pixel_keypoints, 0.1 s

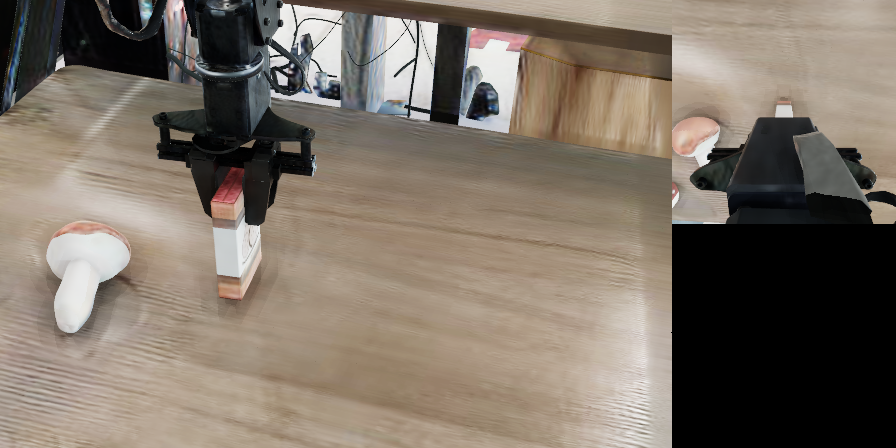R -62 -15 673, 1 82 57, 97 12 -19, 15. Camera 435, 0 -83 -56

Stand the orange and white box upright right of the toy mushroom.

R392231509387485505417492509
